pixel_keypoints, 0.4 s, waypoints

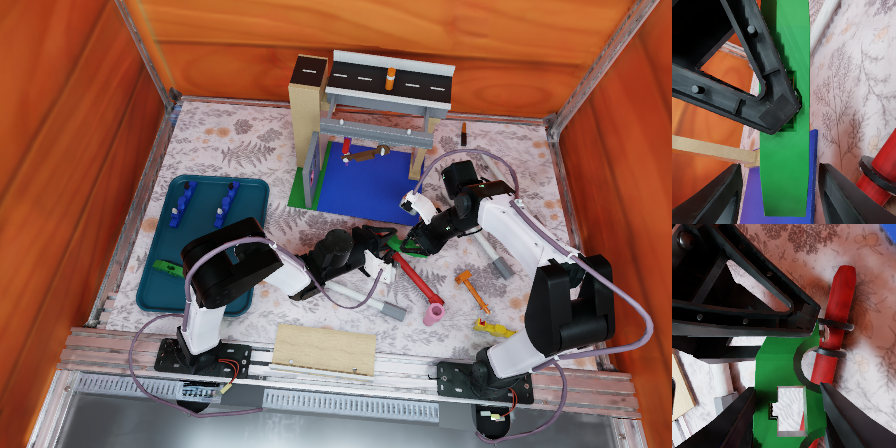R 163 45 920, -58 38 71, 56 -44 70, 34. L 129 37 945, 84 -31 45, 1 84 54, 43. Camera 940, 2 -47 -88

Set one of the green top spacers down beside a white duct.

R613498501569532515574525489 L513549501554529489555519514
